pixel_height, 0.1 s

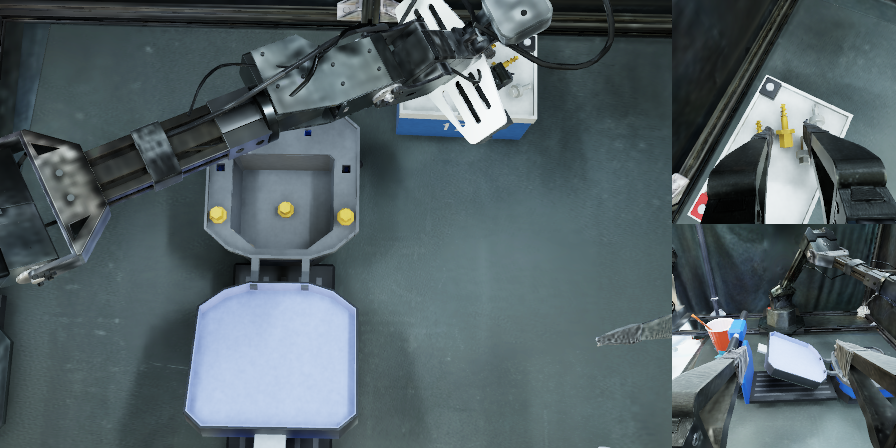R 188 576 -13, -100 -4 3, 3 -1 100, 69. L 158 777 312, 61 73 31, 46 0 -89, 23. Camera 883, -1 98 19, 100 1 0

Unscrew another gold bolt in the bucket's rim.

R611397308500500500500 L489069125512518512501
